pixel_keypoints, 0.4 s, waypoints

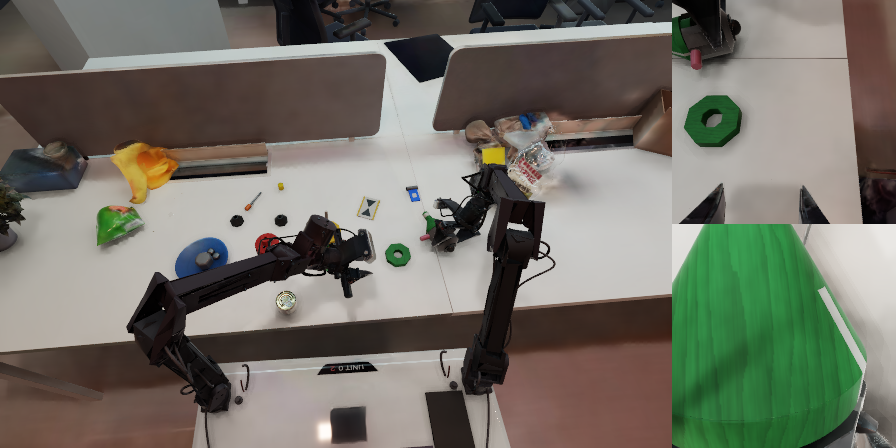R 320 54 1025, -42 68 60, 82 0 58, 87. L 74 103 852, 79 19 58, 15 85 -50, 34. Camera 913, -2 -57 -82

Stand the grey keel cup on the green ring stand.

R635485502601527517614526487 L491553500532580498528546502
